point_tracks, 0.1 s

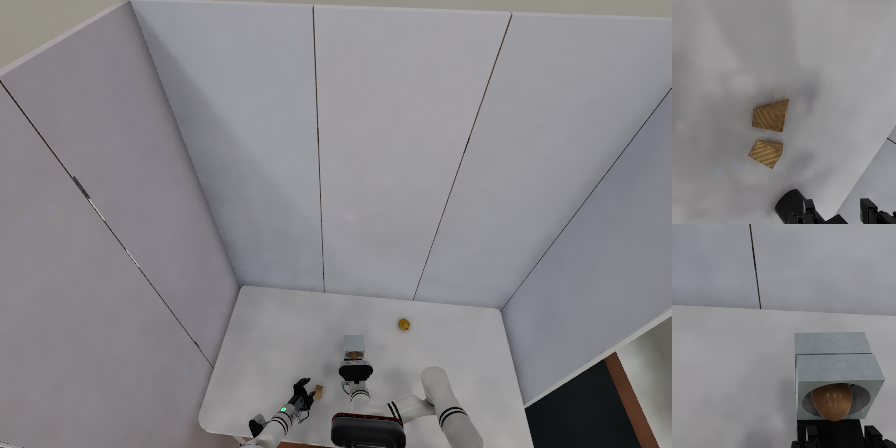R 65 494 1183, -2 -7 100, 100 0 2, 42. L -91 559 1156, 35 -9 93, -37 -93 5, 41. Camera 1353, 1 -67 -74
0: (357.6, 383.9, 1.064)
1: (345.8, 365.3, 1.183)
2: (363.5, 365.1, 1.184)
10: (292.8, 408.7, 1.044)
11: (306.0, 379.1, 1.157)
12: (312.6, 396.1, 1.154)

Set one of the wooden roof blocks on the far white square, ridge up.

0: (363.6, 384.8, 1.063)
1: (351.5, 366.3, 1.182)
2: (368.9, 366.0, 1.183)
10: (293.1, 407.4, 1.046)
11: (308.0, 379.0, 1.159)
12: (312.0, 396.9, 1.157)
